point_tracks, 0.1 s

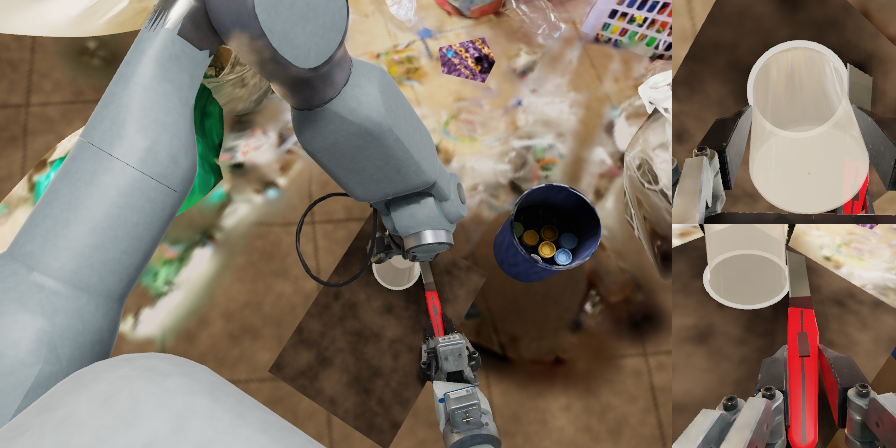R 166 152 1025, -8 -63 78, 97 -23 -8, 21. L 105 58 1027, 0 28 96, 100 -9 3, 65. Camera 1187, 0 -29 -96
0: (452.4, 374.4, 0.932)
1: (423.9, 318.1, 1.026)
2: (448.0, 312.8, 1.023)
10: (407.3, 240.5, 0.912)
11: (424.4, 256.3, 1.029)
12: (374.0, 261.2, 1.026)

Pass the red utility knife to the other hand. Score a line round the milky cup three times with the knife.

0: (452.3, 374.5, 0.932)
1: (429.9, 316.8, 1.025)
2: (441.8, 314.2, 1.024)
10: (408.5, 241.7, 0.911)
11: (425.3, 263.9, 1.024)
12: (376.1, 257.9, 1.027)
